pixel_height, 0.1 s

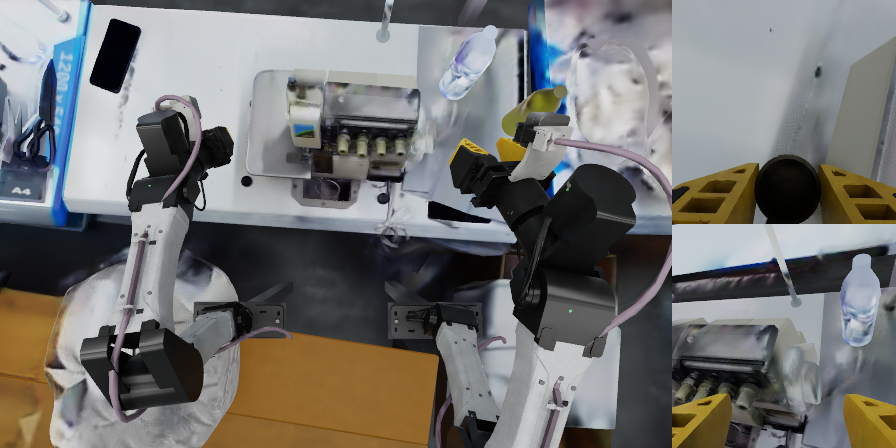R 203 523 145, -23 52 83, 96 26 10, 57. L -257 734 222, 6 79 60, 95 -23 22, 29. Camera 1166, -1 100 7, 100 1 0

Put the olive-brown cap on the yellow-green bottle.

R479147653507497506499 L217136466506496486471
